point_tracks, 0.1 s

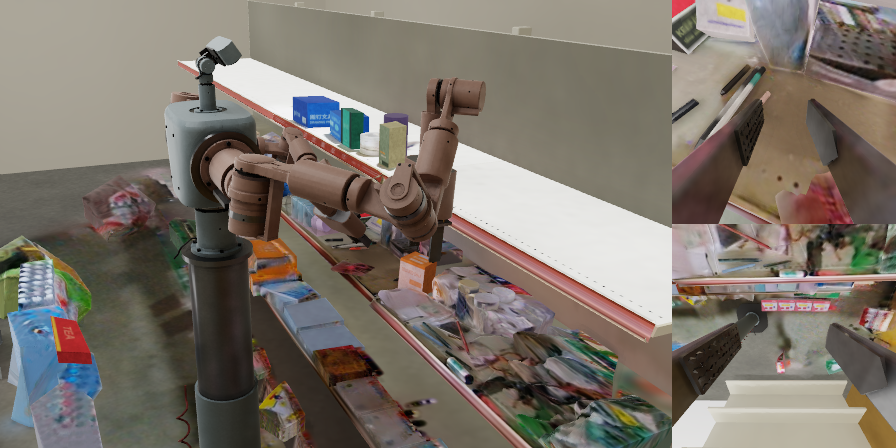R 185 50 1438, -2 94 34, 37 32 -87, 82. L 83 53 2187, 53 50 69, 68 24 -69, 41. Camera 852, 0 -94 -34
0: (427.9, 193.3, 1.397)
1: (412.9, 239.6, 1.483)
2: (436.2, 256.7, 1.394)
10: (342.5, 221.9, 2.104)
11: (368.8, 243.2, 2.166)
12: (355.3, 238.3, 2.208)

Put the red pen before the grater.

0: (428.0, 193.4, 1.397)
1: (413.0, 239.8, 1.482)
2: (436.2, 256.9, 1.394)
10: (338.5, 217.6, 2.152)
11: (365.1, 238.8, 2.209)
12: (353.1, 233.5, 2.253)
